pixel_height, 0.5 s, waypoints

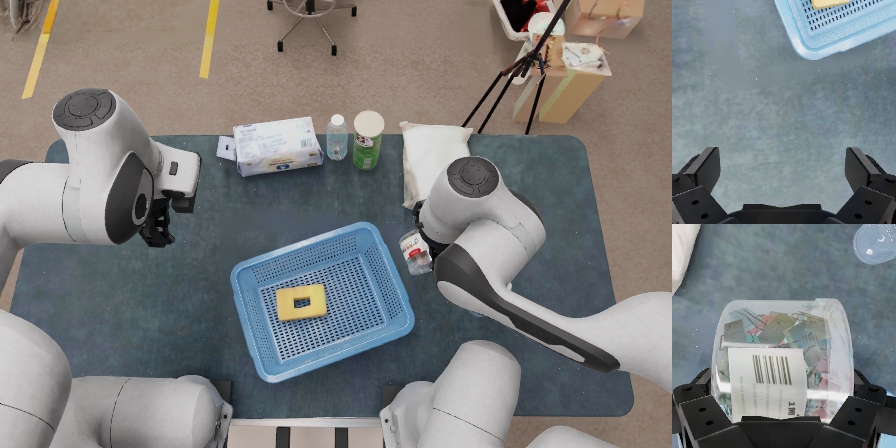R 199 925 287, 0 100 0, 32 0 -95, 72. L -277 797 303, 0 100 -2, -5 -2 -100, 85. Camera 1120, 1 94 34, 100 -2 0

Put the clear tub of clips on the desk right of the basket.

R450248153500500500460
